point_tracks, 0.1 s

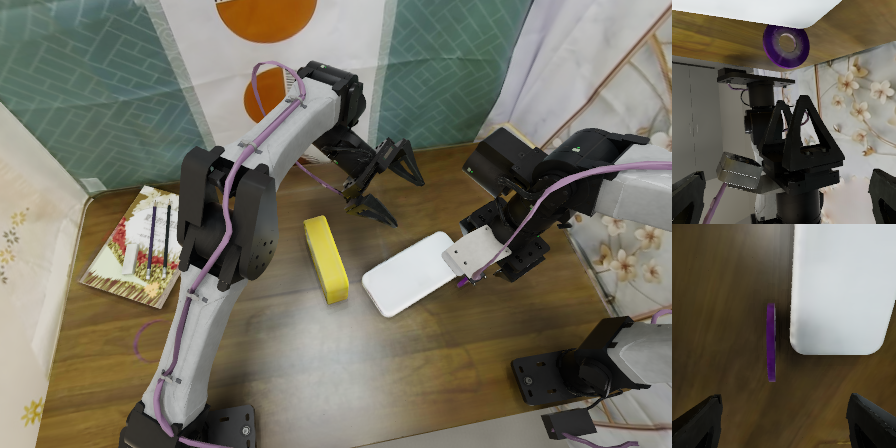R 249 51 586, -2 45 89, -53 -76 38, 62. L 112 -39 581, 76 62 18, 55 -76 34, 86. Camera 665, 0 -47 -88
0: (520.6, 221.6, 0.479)
1: (503.3, 274.9, 0.570)
2: (469.1, 235.7, 0.601)
10: (349.1, 152.3, 0.560)
11: (419.1, 177.3, 0.599)
12: (388.2, 224.8, 0.563)

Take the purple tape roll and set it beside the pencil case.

0: (529.9, 215.6, 0.459)
1: (517.3, 278.2, 0.544)
2: (472.1, 228.8, 0.585)
10: (349.0, 152.4, 0.560)
11: (419.1, 177.2, 0.599)
12: (388.2, 225.0, 0.563)
